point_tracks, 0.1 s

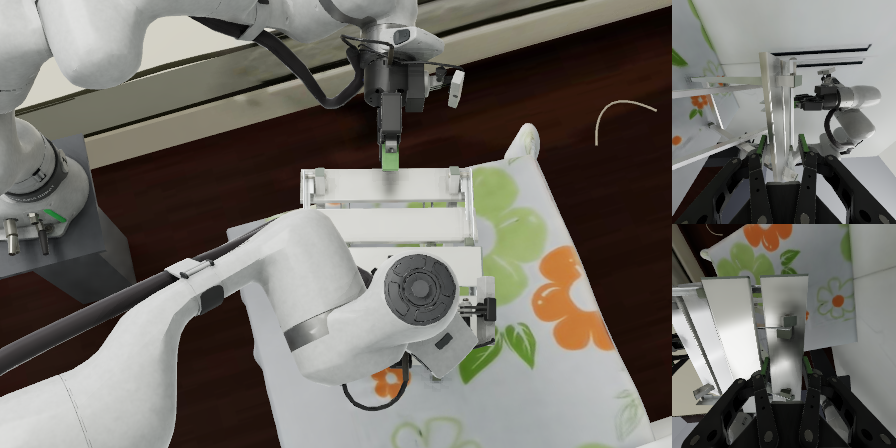R 78 125 1090, 0 18 98, 0 98 -18, 55. L 78 -76 1176, -1 96 -28, -3 -28 -96, 54. Camera 1439, 0 -29 -96
0: (401.1, 309.3, 0.972)
1: (393.8, 288.5, 1.097)
2: (394.5, 344.8, 1.083)
10: (389.0, 96.2, 1.210)
11: (390.7, 162.6, 1.141)
12: (389.0, 180.2, 1.212)

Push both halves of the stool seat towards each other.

0: (400.8, 309.7, 0.972)
1: (393.7, 303.4, 1.094)
2: (394.1, 330.3, 1.087)
10: (387.1, 89.8, 1.185)
11: (390.0, 158.8, 1.121)
12: (387.2, 174.2, 1.181)
